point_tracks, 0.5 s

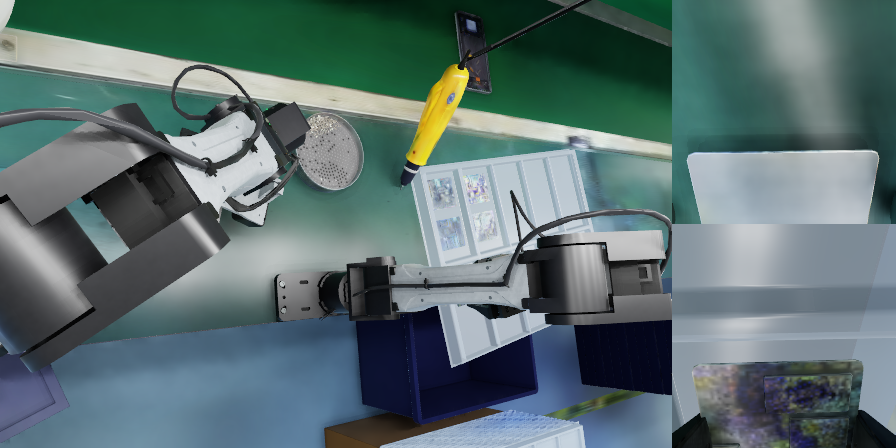R 251 118 947, -53 15 84, 20 98 -5, 57. L -210 -42 698, -53 14 84, -16 95 -25, 88. Camera 702, 53 -15 -84
0: (525.3, 284.2, 0.846)
1: (466.8, 267.0, 0.948)
2: (475.5, 307.8, 0.945)
10: (210.3, 174.5, 0.597)
11: (173.0, 231.4, 0.684)
12: (191.6, 157.3, 0.712)

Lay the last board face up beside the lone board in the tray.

0: (524.0, 284.0, 0.848)
1: (465.3, 268.1, 0.949)
2: (473.4, 305.9, 0.946)
10: (210.5, 174.4, 0.597)
11: (174.8, 224.8, 0.686)
12: (190.2, 163.3, 0.709)
